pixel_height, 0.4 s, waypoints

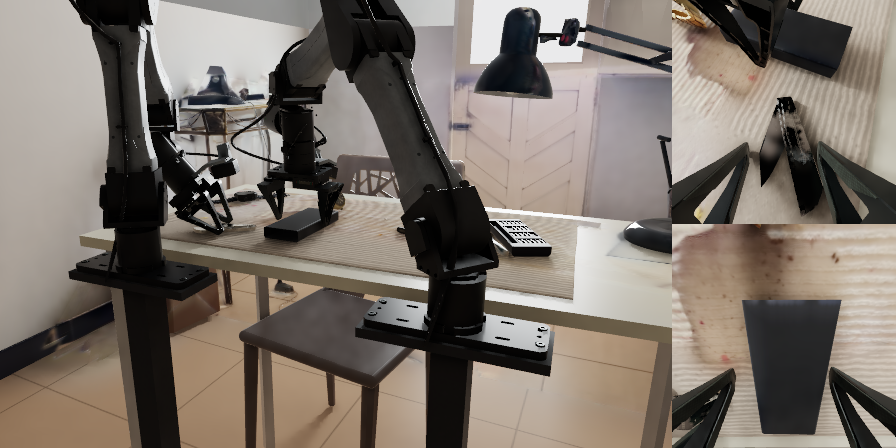R -65 251 957, 2 100 8, 90 2 -43, 98. L -214 261 955, 64 77 -1, -2 1 -100, 73. Camera 279, 0 27 96, 100 0 0

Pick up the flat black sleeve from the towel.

R304219022499500498501 L221222017500500500501
